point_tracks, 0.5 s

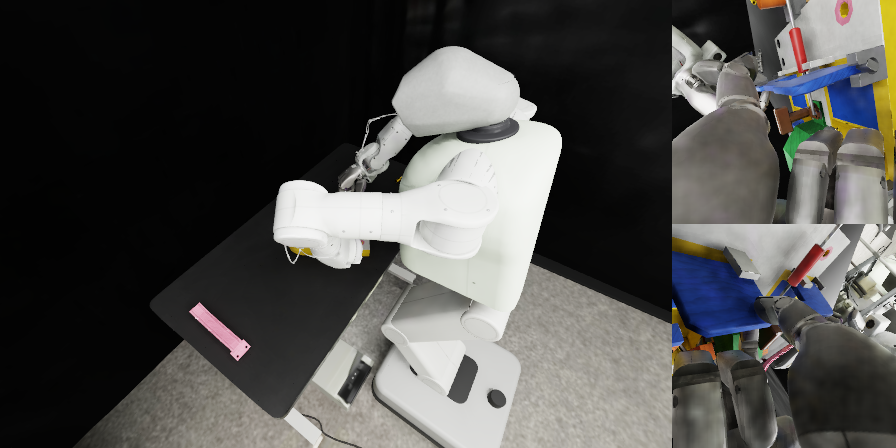R 49 -68 1192, 0 95 30, 99 5 -14, 5, tips -39 -89 191, -39 -100 192, -24 -79 96, -4 -83 91, 16 -88 80. L 37 35 1102, 57 -12 81, -77 28 58, 92, tips -57 44 199, -59 153 198, -25 76 100, -5 79 94, 14 83 85. Camera 935, 0 -67 -74
0: (348.8, 176.5, 1.155)
1: (345.3, 206.8, 1.194)
2: (351.4, 207.0, 1.190)
3: (-0.039, -0.089, 0.191)
4: (-0.039, -0.100, 0.192)
5: (-0.024, -0.079, 0.096)
6: (-0.004, -0.083, 0.091)
7: (0.016, -0.088, 0.080)
10: (326.7, 239.0, 1.004)
11: (334.3, 237.5, 1.135)
12: (358.5, 229.5, 1.070)
13: (-0.057, 0.044, 0.199)
14: (-0.059, 0.153, 0.198)
15: (-0.025, 0.076, 0.100)
16: (-0.005, 0.079, 0.094)
17: (0.014, 0.083, 0.085)

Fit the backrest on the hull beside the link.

0: (354.7, 176.8, 1.158)
1: (347.6, 206.5, 1.193)
2: (352.6, 207.3, 1.193)
3: (-0.039, -0.088, 0.192)
10: (326.7, 238.9, 1.004)
11: (334.1, 237.6, 1.135)
12: (358.9, 229.4, 1.069)
13: (-0.057, 0.045, 0.199)
14: (-0.058, 0.152, 0.198)
